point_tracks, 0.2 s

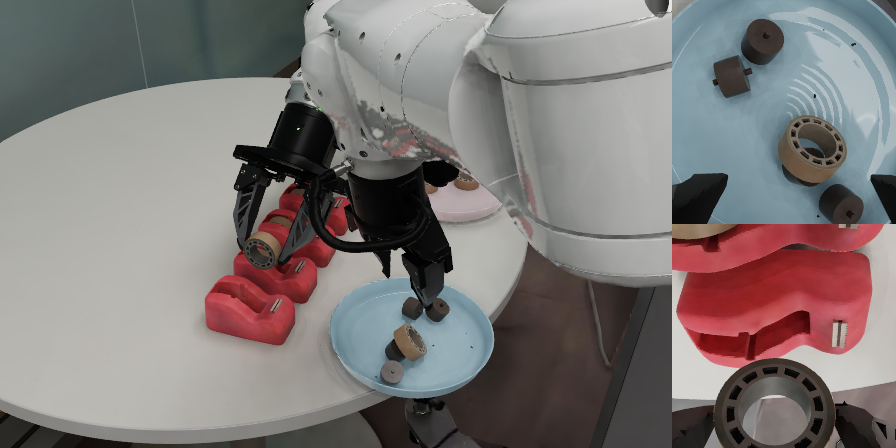R -82 27 784, -36 93 -5, 90 33 -29, 41. L 72 65 721, 15 75 64, 55 47 -69, 56. Camera 562, 0 -82 -57
0: (302.2, 150.3, 0.790)
1: (240.9, 238.6, 0.793)
2: (287.4, 257.0, 0.775)
10: (393.4, 196.7, 0.645)
11: (428.0, 305.8, 0.695)
12: (383.3, 266.9, 0.748)

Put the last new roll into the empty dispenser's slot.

0: (294.2, 155.1, 0.787)
1: (246.4, 248.9, 0.785)
2: (261.7, 255.4, 0.780)
10: (393.3, 196.6, 0.645)
11: (427.6, 305.5, 0.696)
12: (383.5, 267.0, 0.747)
